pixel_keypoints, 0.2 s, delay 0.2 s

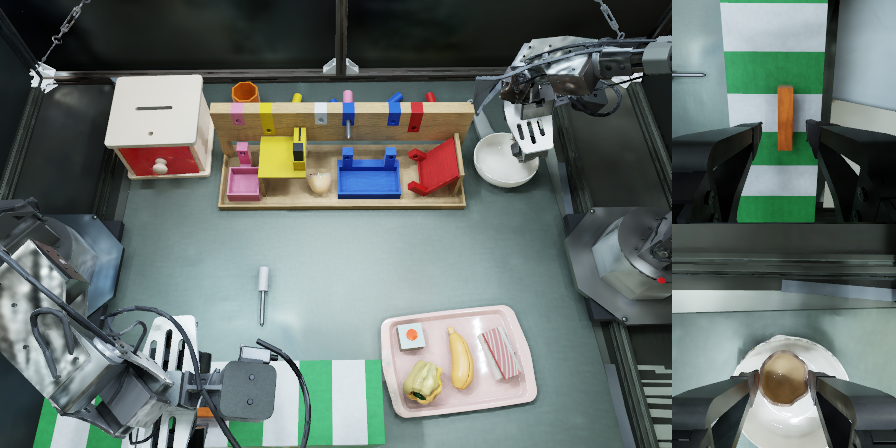R 328 -134 867, 30 40 87, 3 91 -42, 39. L -151 205 549, 17 44 88, 2 89 -45, 34. Camera 770, 1 -44 -90

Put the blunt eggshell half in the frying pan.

R681344528678384522684420524 L313749500
